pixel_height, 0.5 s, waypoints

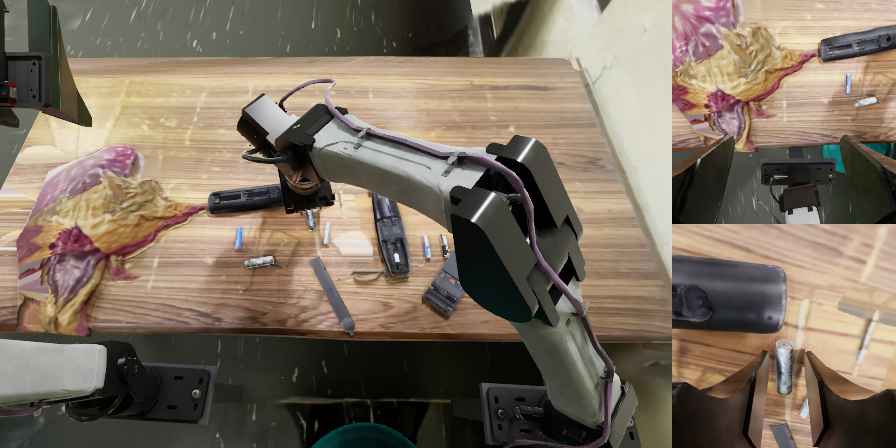R -64 573 317, -9 93 37, 98 2 20, 29. L -339 299 290, 5 89 46, 100 -3 -5, 87. Camera 594, -2 90 44, 100 2 0

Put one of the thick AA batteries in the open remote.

R308212007499498498471 L044114295
